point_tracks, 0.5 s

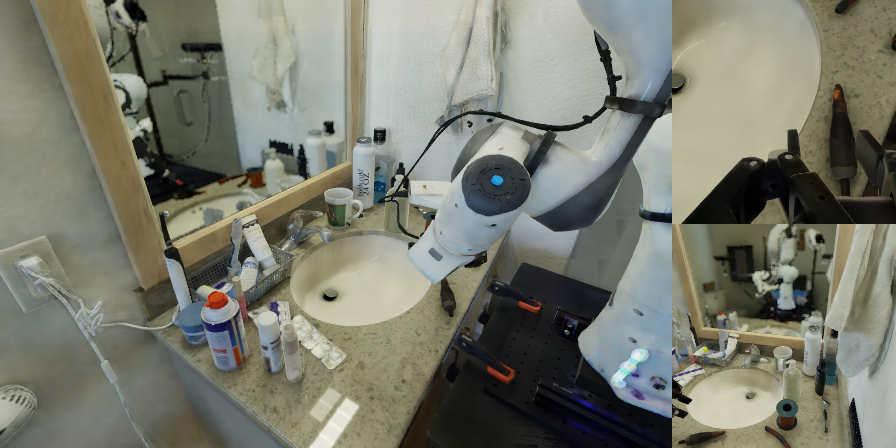R 211 83 678, 10 37 92, 99 5 -13, 46. Camera 524, -2 -88 -48
0: (451.1, 246.4, 0.567)
1: (421.6, 263.4, 0.682)
2: (454.8, 265.6, 0.673)

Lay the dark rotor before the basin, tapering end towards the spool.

0: (453.8, 243.9, 0.562)
1: (425.0, 261.4, 0.678)
2: (458.7, 263.2, 0.668)
